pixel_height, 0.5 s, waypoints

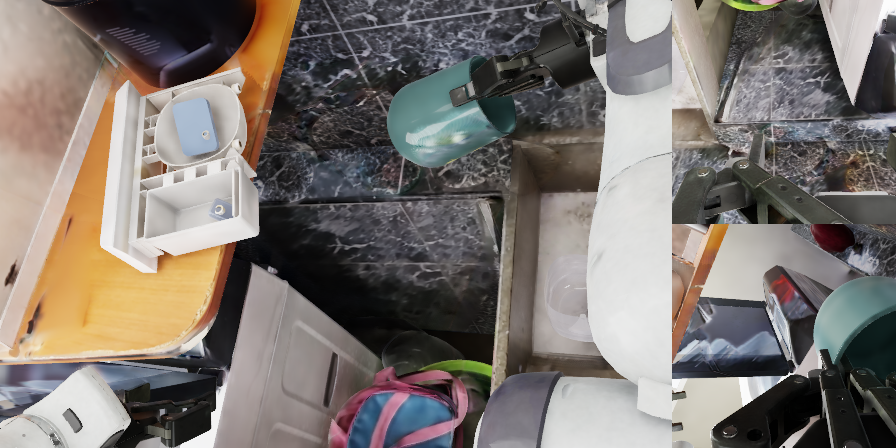R -91 637 495, -94 33 7, 33 83 46, 5. L -448 629 161, 8 89 45, -98 -2 19, 88. Camera 1218, -33 83 46, 93 37 0

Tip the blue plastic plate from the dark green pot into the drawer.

R488123506500498471495 L181396589500500500501
